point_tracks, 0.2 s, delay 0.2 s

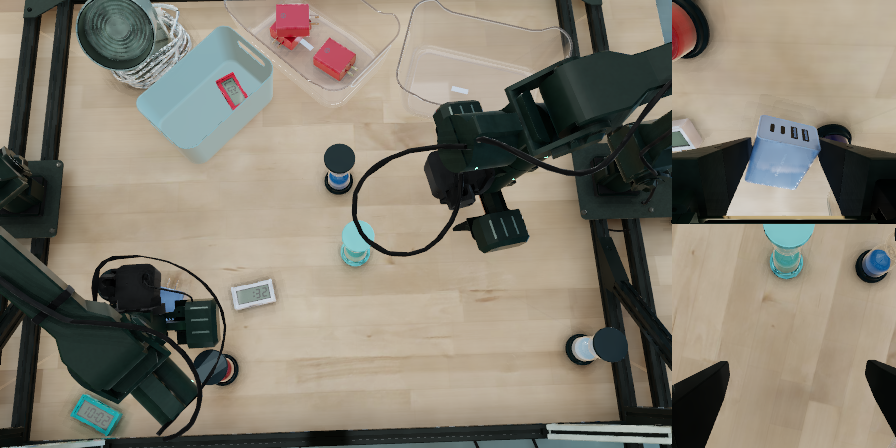R 151 -36 777, -34 34 88, -27 -93 25, 79. L -250 133 851, -2 -4 100, -100 6 -2, 54. Camera 909, 1 -27 -96
0: (505.1, 156.6, 0.671)
1: (463.4, 231.9, 0.764)
2: (439.6, 162.3, 0.789)
10: (135.6, 336.2, 0.731)
11: (135.9, 318.7, 0.850)
12: (187.6, 315.6, 0.852)

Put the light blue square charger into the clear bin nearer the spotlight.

0: (505.2, 156.6, 0.671)
1: (463.5, 232.1, 0.764)
2: (439.6, 162.3, 0.789)
10: (129.2, 337.9, 0.707)
11: (145.4, 319.0, 0.827)
12: (168.7, 317.6, 0.827)
